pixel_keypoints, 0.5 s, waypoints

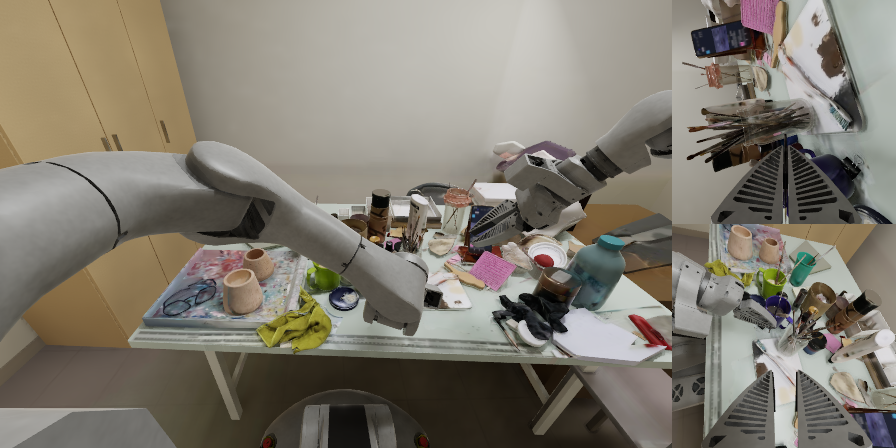R 335 29 641, -44 52 73, 24 -72 66, 29. L 168 130 759, 22 -1 97, -25 96 7, 2. Base. Camera 593, -1 -86 -50

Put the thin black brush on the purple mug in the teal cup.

R689476500642532496640505503 L564554434565549443565541444 B500500500
